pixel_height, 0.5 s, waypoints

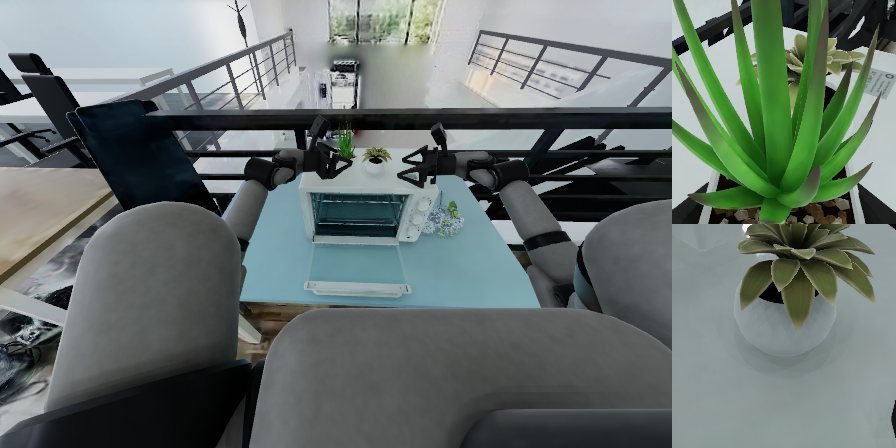R 202 327 537, -89 27 35, 37 0 93, 89. L 22 301 540, 87 21 45, 46 -1 -89, 50. Base. Camera 642, -1 73 68, 100 1 0

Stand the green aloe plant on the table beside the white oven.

R404167315500500500500 L337155355502496500494 B500500499
